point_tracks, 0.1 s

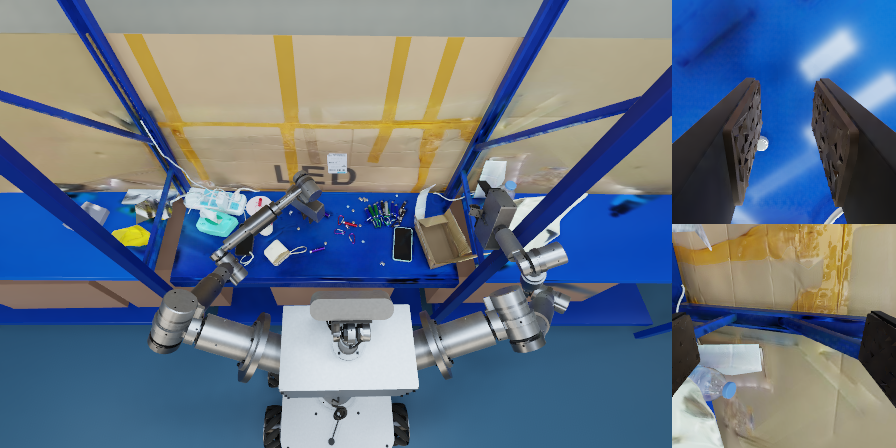R 431 -85 1079, -4 -62 78, 4 -78 -62, 78. L -111 -24 1447, 2 44 90, 79 54 -28, 24. Camera 1307, 2 -49 -87
0: (494.3, 220.2, 0.985)
1: (474.3, 209.0, 1.109)
2: (483.6, 181.9, 1.048)
10: (305.6, 203.6, 1.339)
11: (312.6, 221.0, 1.441)
12: (304.3, 215.2, 1.453)

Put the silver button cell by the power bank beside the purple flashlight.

0: (495.0, 219.7, 0.984)
1: (474.9, 208.5, 1.108)
2: (484.3, 181.4, 1.047)
10: (301.5, 205.0, 1.337)
11: (307.8, 223.6, 1.436)
12: (301.3, 216.6, 1.451)
